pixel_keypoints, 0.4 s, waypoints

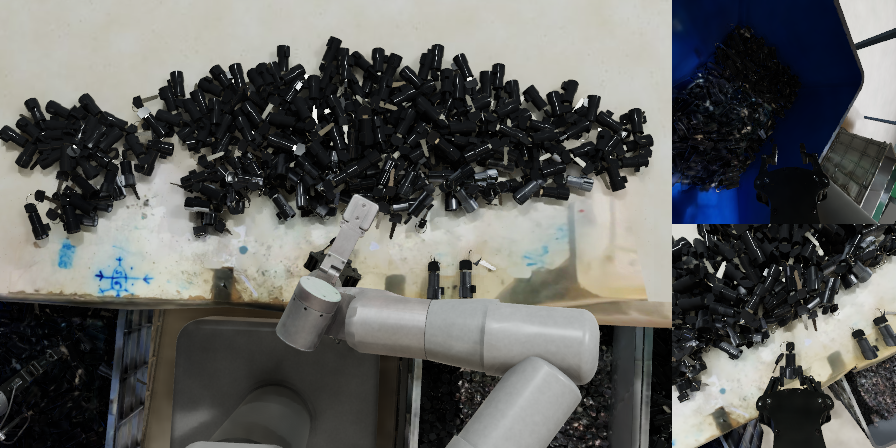R 3 62 1245, 16 -22 96, 89 46 -4, 25. L -547 260 1440, 30 -31 90, 70 -56 -43, 44. Camera 1292, -1 -8 -100

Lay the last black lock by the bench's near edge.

R503604499506565499518571500 L161758483216695483196721485
